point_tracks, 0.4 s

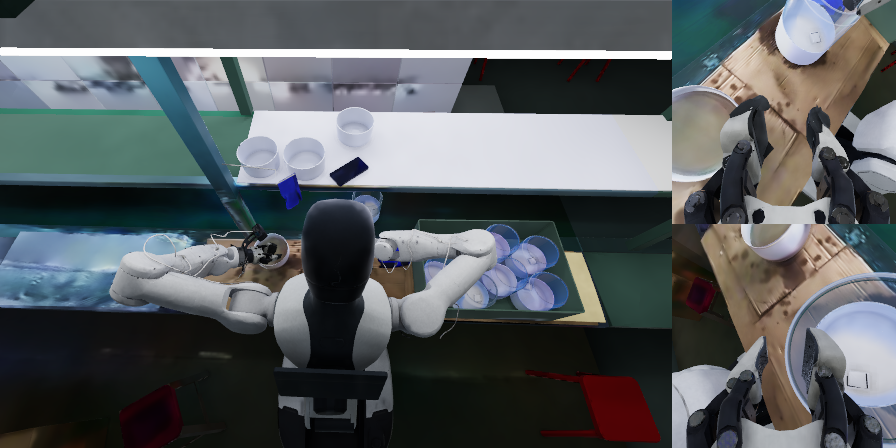R 2 123 1238, -78 15 61, 48 -48 74, 33. L -247 121 1195, 76 -3 65, 56 53 -64, 33. Camera 1356, -1 -49 -87
0: (359.7, 249.9, 1.165)
1: (333.5, 256.2, 1.218)
2: (339.4, 249.3, 1.257)
10: (248.8, 256.2, 1.118)
11: (279.4, 256.9, 1.178)
12: (273.8, 249.4, 1.212)

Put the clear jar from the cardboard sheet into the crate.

0: (358.2, 251.7, 1.177)
1: (332.4, 258.1, 1.231)
2: (338.4, 251.0, 1.270)
10: (248.9, 256.2, 1.118)
11: (279.4, 257.0, 1.178)
12: (273.8, 249.4, 1.212)
